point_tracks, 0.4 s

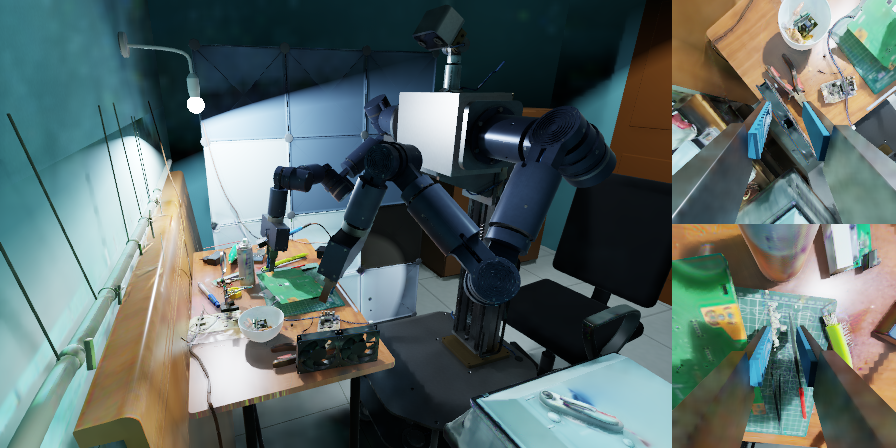R -218 141 1236, -15 95 26, -44 -30 84, 23. L -18 146 793, -33 84 43, 35 -31 88, 30. Camera 599, 0 -94 -34
0: (274.3, 232.2, 1.204)
1: (272.3, 269.1, 1.218)
2: (268.5, 263.9, 1.254)
10: (346.7, 246.3, 0.742)
11: (331.7, 287.0, 0.815)
12: (323.2, 298.1, 0.771)

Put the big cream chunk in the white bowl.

0: (273.9, 238.3, 1.211)
1: (271.8, 274.9, 1.225)
2: (268.1, 269.7, 1.260)
10: (346.5, 246.2, 0.742)
11: (331.6, 286.9, 0.815)
12: (323.1, 298.0, 0.771)
